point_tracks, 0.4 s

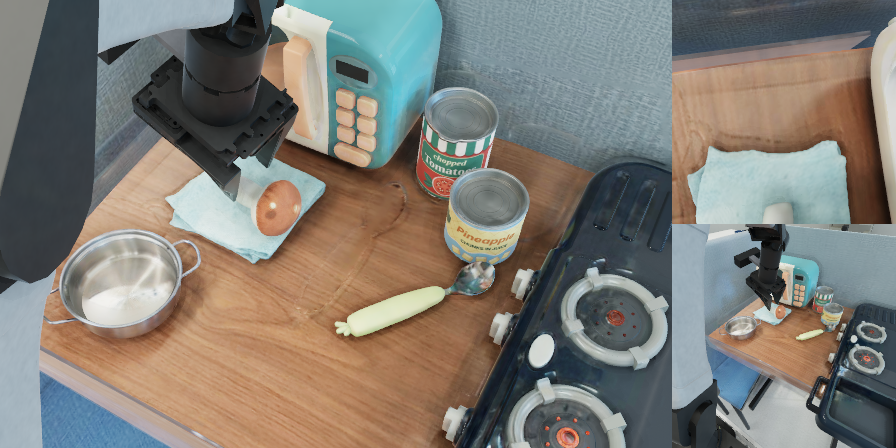R -78 -44 712, -21 33 92, 62 -68 39, 42. Camera 588, 0 -60 -80
0: (265.4, 112.5, 0.602)
1: (224.4, 198.2, 0.700)
2: (271.1, 152.0, 0.724)

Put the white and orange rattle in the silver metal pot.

0: (265.4, 130.5, 0.613)
1: (224.0, 212.4, 0.711)
2: (270.9, 167.6, 0.735)
